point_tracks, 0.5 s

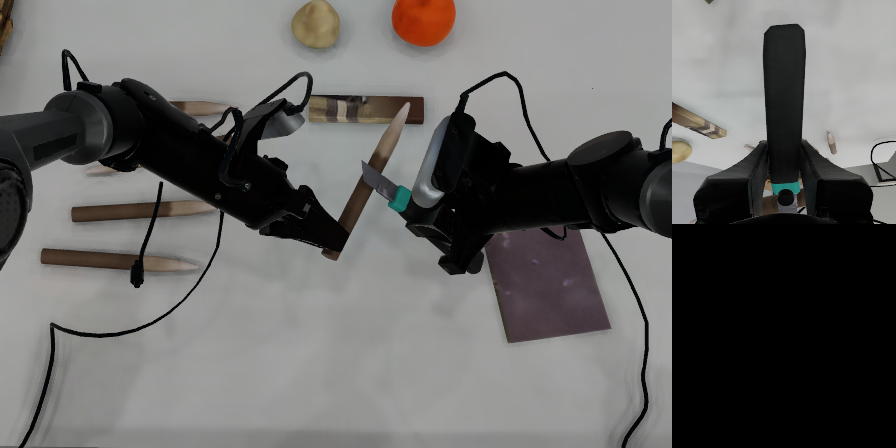R 92 -10 814, -61 11 78, -40 81 -43, 26. L -7 11 778, 79 45 41, -44 -4 90, 17. Camera 861, -1 -40 -92
0: (516.4, 198.0, 0.720)
1: (432.6, 196.5, 0.824)
2: (417.3, 232.3, 0.805)
10: (226.1, 177.5, 0.730)
11: (321.1, 234.3, 0.795)
12: (337.3, 236.1, 0.762)

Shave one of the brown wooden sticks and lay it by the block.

0: (542.8, 139.2, 0.741)
1: (454.9, 154.6, 0.840)
2: (448.4, 169.1, 0.832)
10: (226.3, 177.7, 0.729)
11: (325.1, 235.0, 0.787)
12: (333.7, 236.1, 0.768)
